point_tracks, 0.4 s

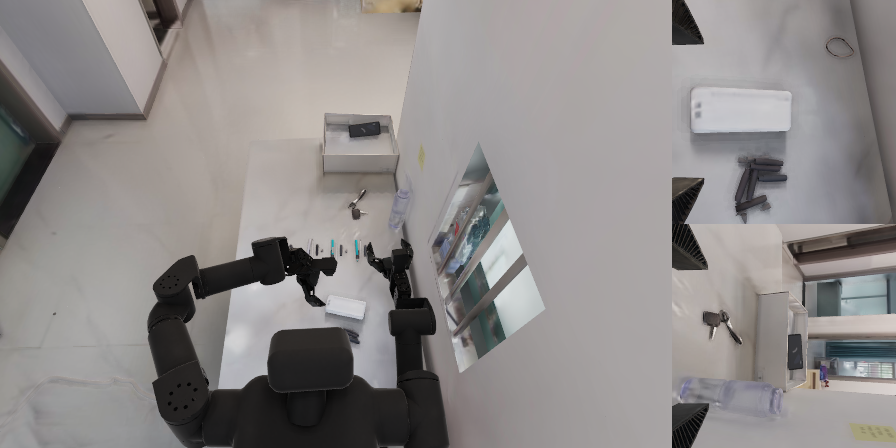R 178 53 1289, -13 -67 73, 99 -11 8, 108. L -25 238 1272, 48 58 66, -21 81 -55, 108. Camera 1313, 1 -56 -83
0: (394.8, 264.3, 1.201)
1: (368.5, 240.9, 1.284)
2: (403.9, 237.0, 1.294)
10: (310.8, 275.6, 1.193)
11: (324.7, 309.4, 1.237)
12: (332.9, 276.0, 1.307)

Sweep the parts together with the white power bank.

done
